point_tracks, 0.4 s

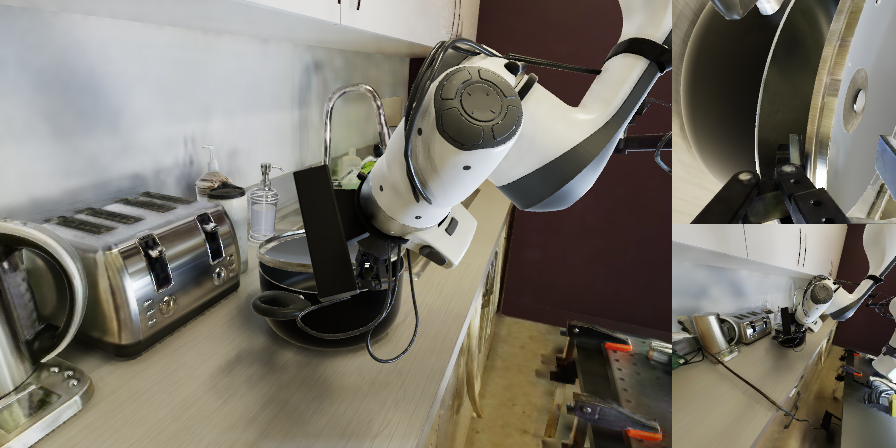R 25 50 618, -23 40 89, -21 -91 36, 46. Camera 396, 0 -94 -33
0: (379.8, 225.8, 0.511)
1: (358.2, 279.7, 0.606)
2: (348.3, 237.5, 0.629)

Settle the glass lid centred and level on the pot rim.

0: (381.5, 223.6, 0.510)
1: (360.1, 279.4, 0.603)
2: (349.5, 237.4, 0.627)
